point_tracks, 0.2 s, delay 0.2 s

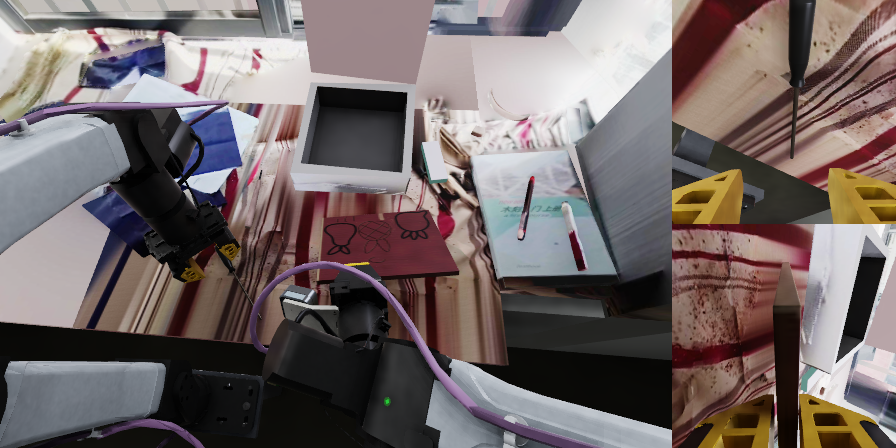R 29 74 475, -1 -49 87, -9 -87 -49, 8. L -189 59 513, 19 62 76, 81 -54 24, 40. Camera 571, -4 -41 -91
0: (363.1, 343.5, 0.371)
1: (356.9, 283.3, 0.482)
2: (355.7, 267.8, 0.468)
10: (169.3, 211.7, 0.422)
11: (230.7, 251.2, 0.520)
12: (196.1, 273.2, 0.506)

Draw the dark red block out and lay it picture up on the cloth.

0: (357.5, 343.5, 0.365)
1: (349.0, 279.7, 0.474)
2: (347.9, 268.6, 0.464)
10: (165.6, 205.6, 0.414)
11: (229.6, 244.3, 0.515)
12: (194.4, 266.4, 0.502)
